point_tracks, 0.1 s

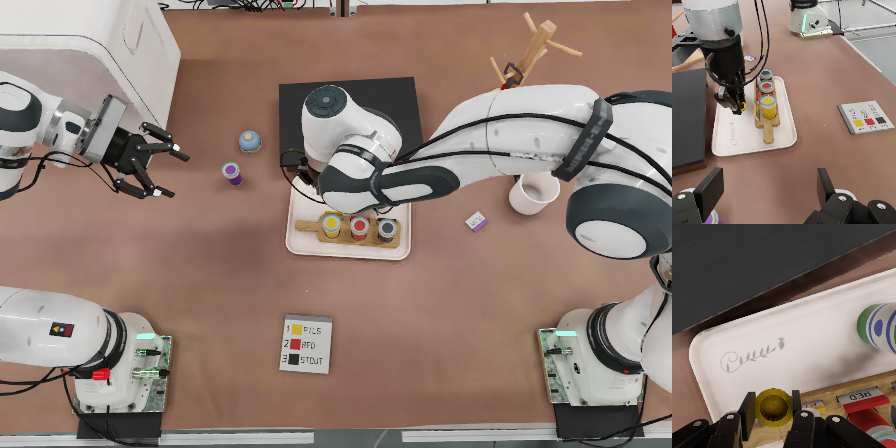R -22 -77 1046, 1 36 93, 95 29 -12, 34. L -313 -94 871, 77 39 50, -24 91 -34, 78. Camera 1037, -2 -35 -94
0: (325.0, 167.9, 0.933)
1: (316.2, 188.6, 1.049)
2: (337.5, 194.9, 1.042)
10: (117.8, 148.3, 0.811)
11: (170.3, 198.7, 0.854)
12: (188.0, 155.7, 0.888)

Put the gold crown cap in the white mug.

0: (332.4, 151.7, 0.867)
1: (329.1, 178.1, 0.980)
2: (338.0, 179.8, 0.978)
10: (117.7, 148.1, 0.811)
11: (170.2, 198.6, 0.854)
12: (188.0, 155.7, 0.887)
